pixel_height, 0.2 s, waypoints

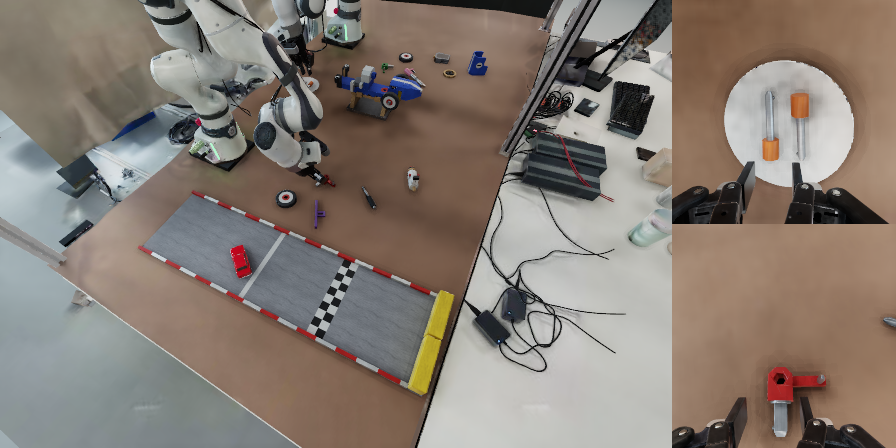R -78 827 762, 34 86 37, 71 2 -70, 49. L -157 799 1415, 22 98 -2, -85 20 48, 35. Camera 869, -1 83 56, 100 2 0

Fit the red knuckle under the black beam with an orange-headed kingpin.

R322180022498500498501 L308077047497499494496
